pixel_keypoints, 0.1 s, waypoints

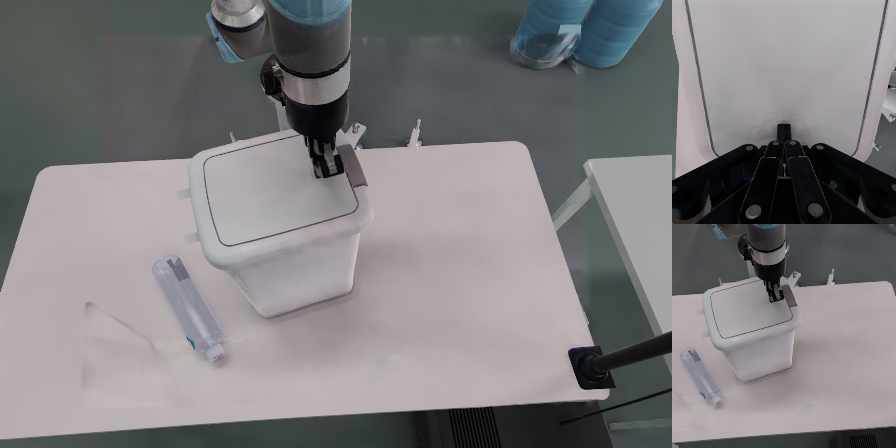R -19 -80 616, 1 46 89, -31 -84 44, 0. Camera 858, -1 -47 -89

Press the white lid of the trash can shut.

R484333504489426504486412501
